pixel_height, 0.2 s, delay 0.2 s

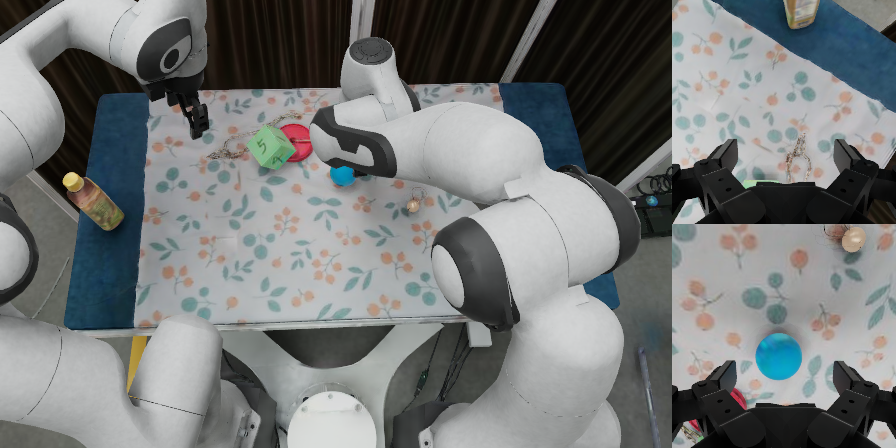R 56 1002 574, -3 100 -1, 12 -1 -99, 85. L -281 885 586, -18 98 -12, -58 0 82, 85. Camera 1121, 1 92 38, 100 -2 0

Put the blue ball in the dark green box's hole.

R348155118501504497499 L191119232504501494500
